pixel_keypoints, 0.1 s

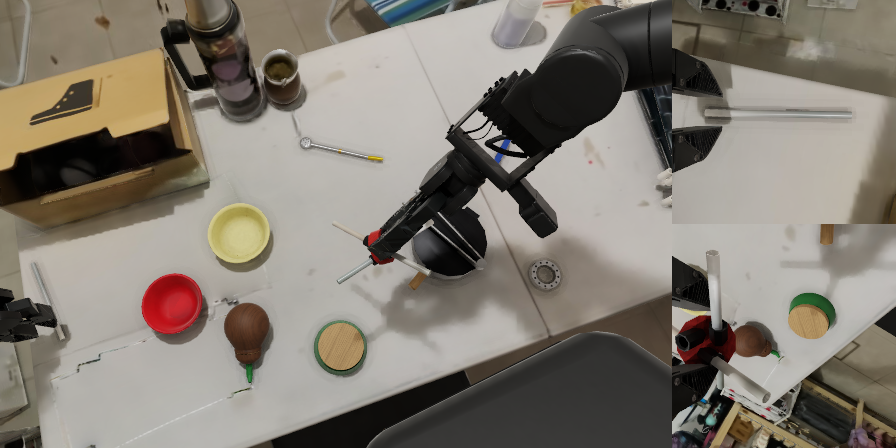R 65 29 645, -59 60 54, -34 42 -84, 48. L -513 175 791, 0 30 95, 86 -49 16, 29. Camera 862, 0 -31 -95

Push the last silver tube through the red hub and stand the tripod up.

R606450500547525471543536530 L160642504223641504193666503
